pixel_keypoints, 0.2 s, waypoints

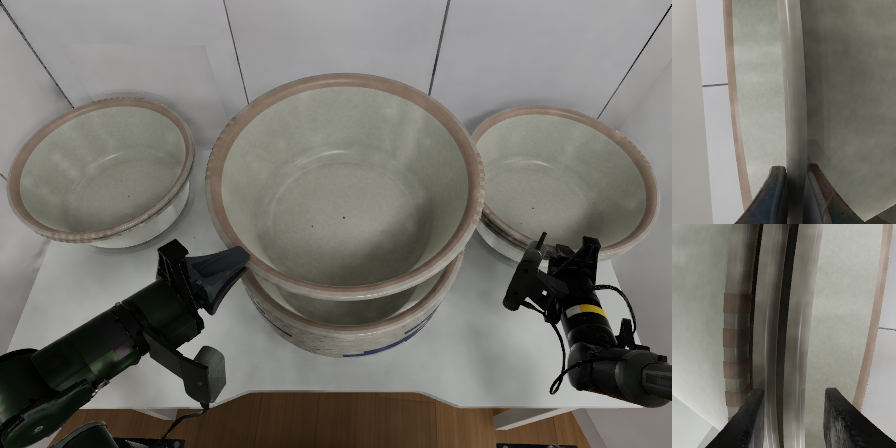R 376 53 714, 22 -54 81, 9 -82 -57, 22. L -113 43 486, 66 -48 57, -16 66 74, 7. Camera 804, -1 -51 -86

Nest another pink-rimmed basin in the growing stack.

R741615496720552493729526496 L324673584412588567411574581
